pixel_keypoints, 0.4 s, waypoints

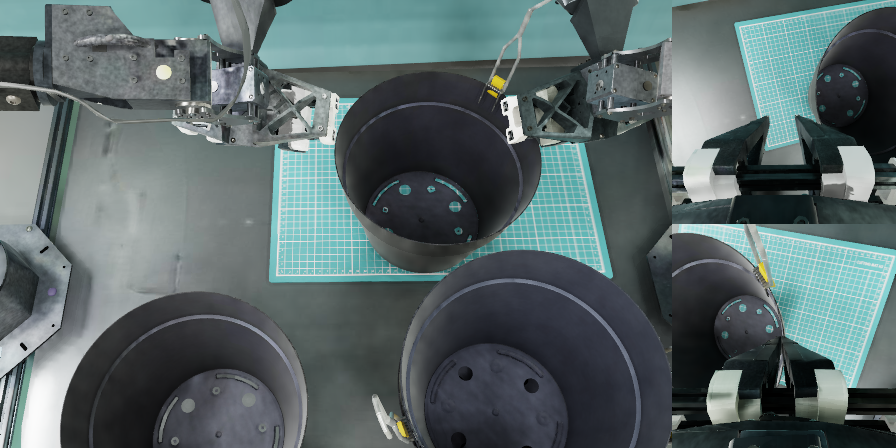R 225 -109 711, -27 6 96, 95 -14 28, 1. L -58 -101 661, 23 4 97, 97 10 -23, 27. Camera 767, -2 -45 -89

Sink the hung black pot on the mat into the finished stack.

R874161250769241295783239294 L403321500469360499423356501
